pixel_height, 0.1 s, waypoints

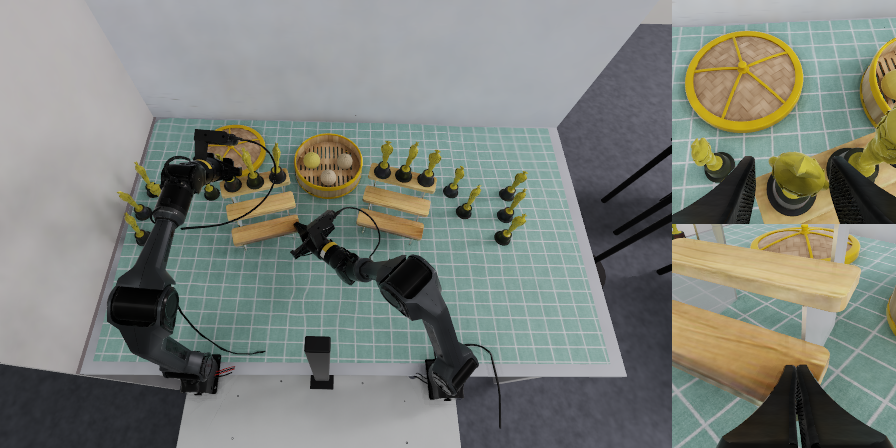R -90 953 478, -64 29 71, 75 1 67, 0. L -280 779 568, 7 72 69, 100 -1 -9, 44. Camera 1022, 2 89 46, 100 -2 0

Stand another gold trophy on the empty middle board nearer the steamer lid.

R301233043493499493501 L221166244498500501501
